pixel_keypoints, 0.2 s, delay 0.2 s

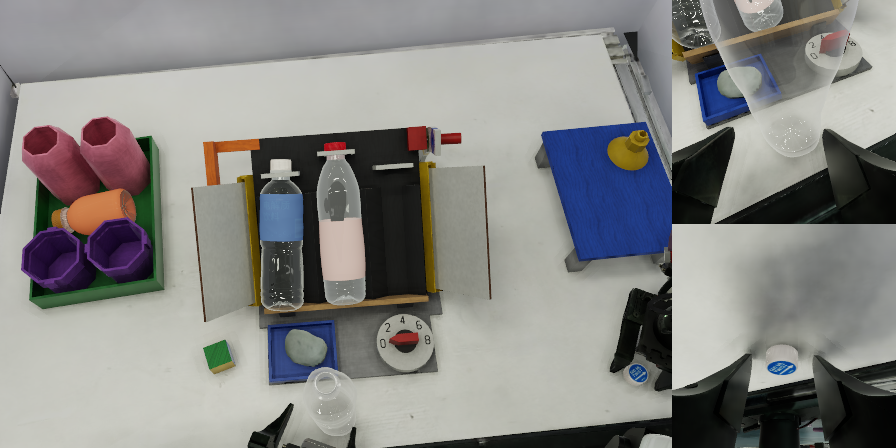R 436 210 860, 1 44 90, 91 36 -19, 60. L -22 268 800, 31 -79 53, 95 29 -12, 86. Camera 888, -2 -43 -90

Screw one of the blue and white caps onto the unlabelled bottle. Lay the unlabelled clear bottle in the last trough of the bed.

R842687500771700500830735500 L459892507531807502454763508
